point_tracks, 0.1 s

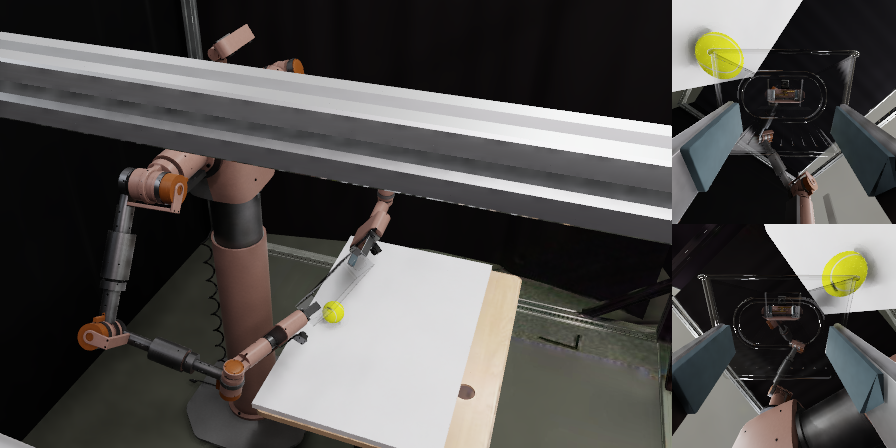R -73 238 1730, 58 -37 72, -53 50 68, 63. L 67 101 1935, -34 62 -71, 53 -50 -68, 61. Camera 1328, 0 -83 -56
0: (280.2, 334.1, 1.643)
1: (316.8, 305.9, 1.702)
2: (301.3, 318.3, 1.758)
10: (369.9, 232.4, 2.020)
11: (365.7, 250.9, 1.907)
12: (350.7, 263.4, 1.963)

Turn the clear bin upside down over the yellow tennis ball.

0: (278.5, 330.1, 1.647)
1: (316.9, 305.8, 1.707)
2: (299.3, 315.2, 1.763)
10: (368.1, 230.6, 2.019)
11: (364.8, 251.7, 1.910)
12: (347.9, 261.5, 1.965)
